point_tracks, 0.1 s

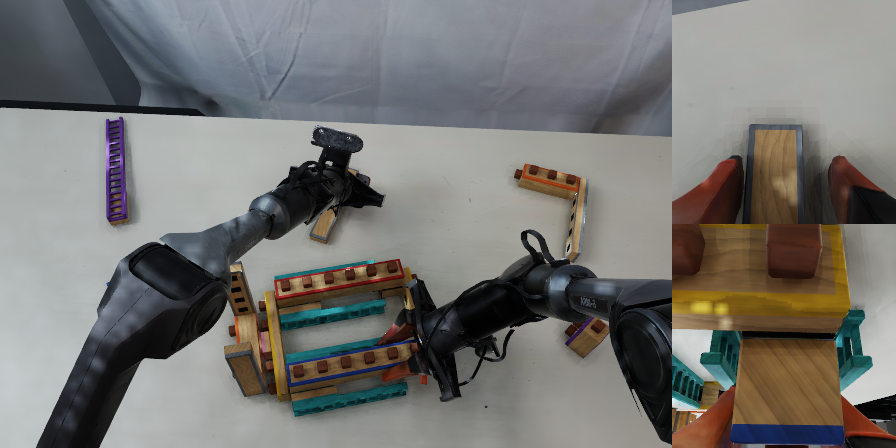R 78 184 727, -69 51 52, 19 82 -54, 31. L 20 -76 933, 28 -17 95, 93 31 -22, 44. Camera 758, 0 -55 -83
0: (464.0, 322.2, 0.665)
1: (388.3, 340.5, 0.741)
2: (397.6, 376.1, 0.713)
10: (327.6, 188.2, 0.819)
11: (364.7, 186.4, 0.926)
12: (330.7, 175.8, 0.940)

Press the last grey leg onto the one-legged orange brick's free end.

0: (464.1, 322.2, 0.665)
1: (391.1, 351.1, 0.732)
2: (394.8, 365.0, 0.722)
10: (326.9, 188.0, 0.827)
11: (362.6, 187.2, 0.935)
12: (328.4, 176.7, 0.948)
